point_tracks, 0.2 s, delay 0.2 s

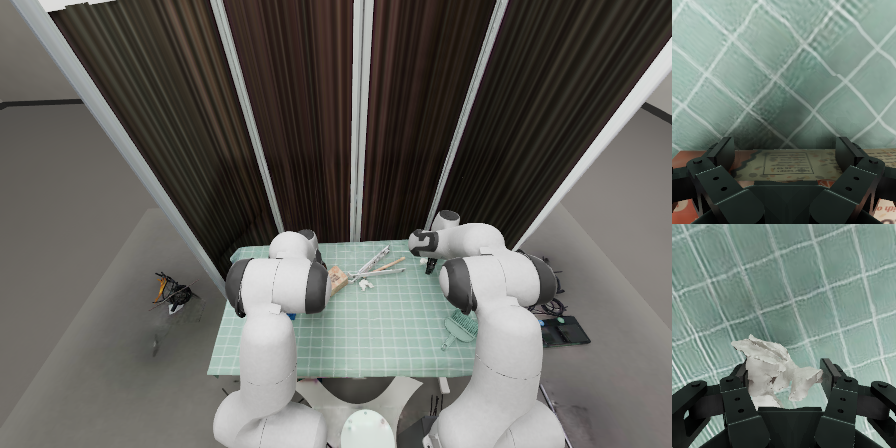R 420 191 1207, 3 68 73, -36 69 -63, 55. L -102 263 1205, 3 68 73, 76 -49 42, 85. Camera 1086, -3 -68 -73
0: (435.4, 250.1, 1.119)
1: (430.1, 259.9, 1.230)
2: (427.9, 273.0, 1.183)
10: (310.7, 267.3, 1.117)
11: (322.5, 275.6, 1.227)
12: (304.0, 289.2, 1.183)

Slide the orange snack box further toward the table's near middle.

10: (321.1, 281.1, 1.070)
11: (333.2, 289.4, 1.176)
12: (312.7, 302.2, 1.138)
